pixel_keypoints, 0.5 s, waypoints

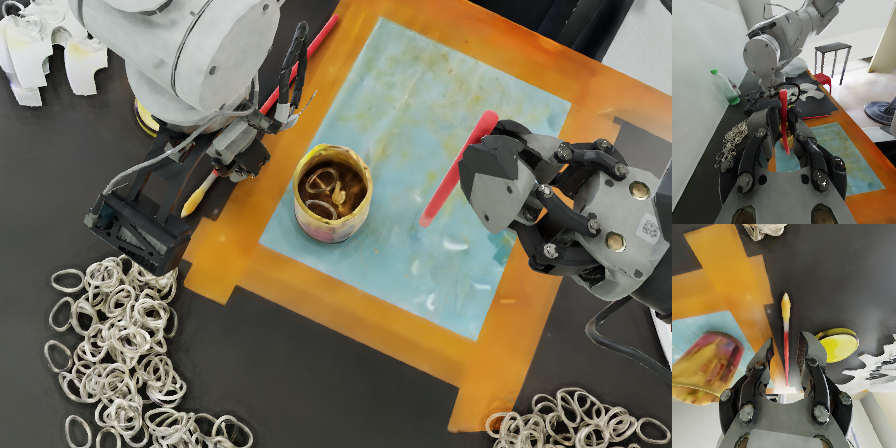R -102 -58 658, -5 27 96, -83 -55 12, 33. L 91 -44 448, -84 -53 10, 52 -76 39, 8. Camera 643, 4 -26 -96

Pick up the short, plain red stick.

R372323515400416515377394510 L824549500657375496642411503
